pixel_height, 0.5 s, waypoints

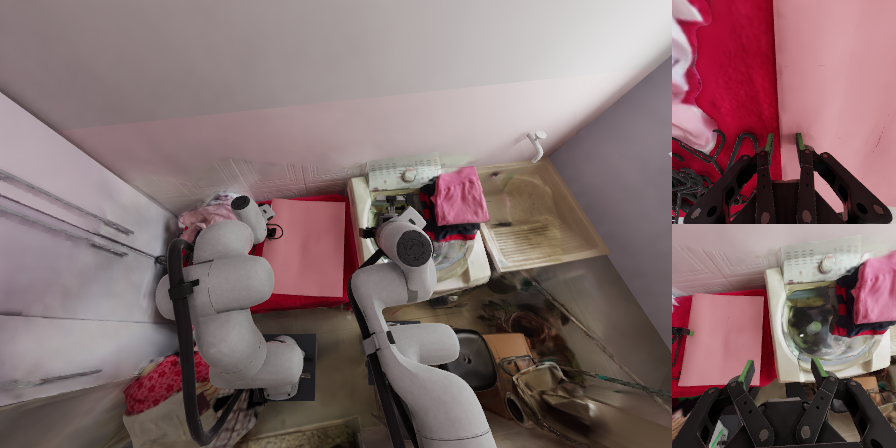R 149 729 311, 0 87 49, 100 -1 2, 91. L -344 1069 416, -1 100 0, 100 1 -4, 40. Camera 1119, 0 91 42, 100 0 0

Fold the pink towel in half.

L266238046500500500501
